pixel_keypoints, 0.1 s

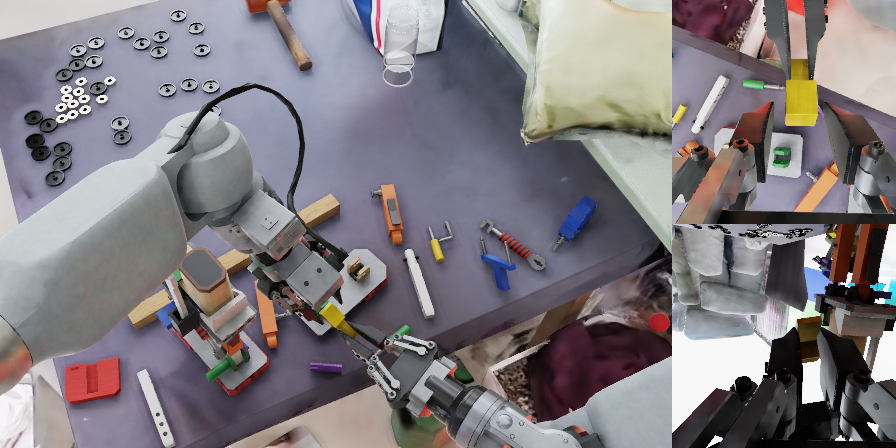R 16 137 897, -75 -45 49, -63 70 -33, 14. L -10 108 885, 41 58 71, -68 71 -19, 35. Camera 1030, 0 -55 -84

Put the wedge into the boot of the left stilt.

R588736500518650497507668503 L451555504486643507501620501
